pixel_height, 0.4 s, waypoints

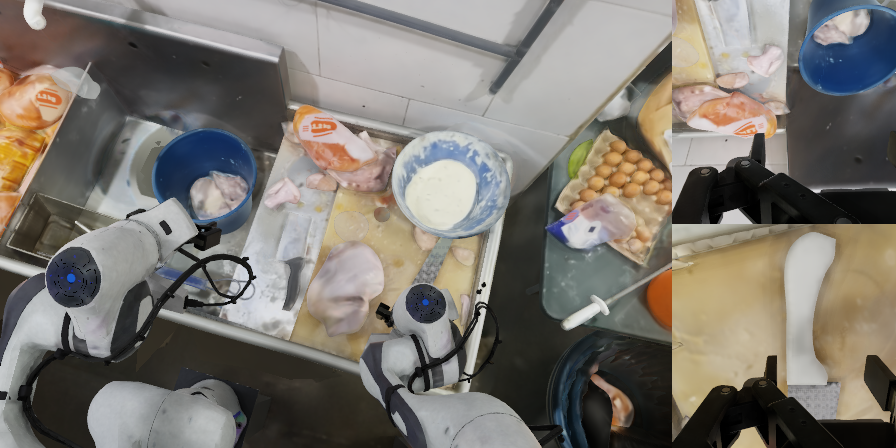R 155 1173 112, 2 100 -3, -89 3 46, 66. L -267 867 276, 13 87 48, -97 0 26, 88. Camera 1518, 0 95 30, 100 0 0

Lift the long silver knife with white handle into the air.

R403330304501499497501
